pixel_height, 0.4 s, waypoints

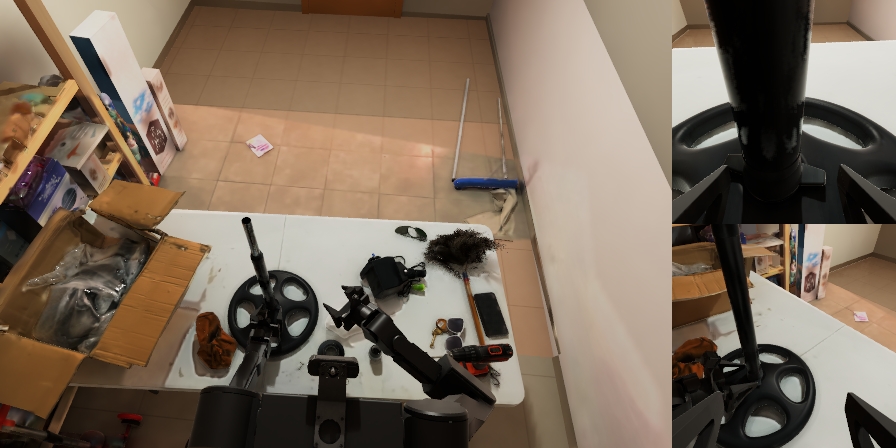R 12 1097 481, -69 31 65, 69 1 72, 74. L -216 1383 559, 14 27 95, 99 0 -15, 66. Camera 1474, 1 83 56, 100 -1 0

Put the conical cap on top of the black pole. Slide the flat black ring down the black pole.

R363327265497528497501 L280330105497520502506
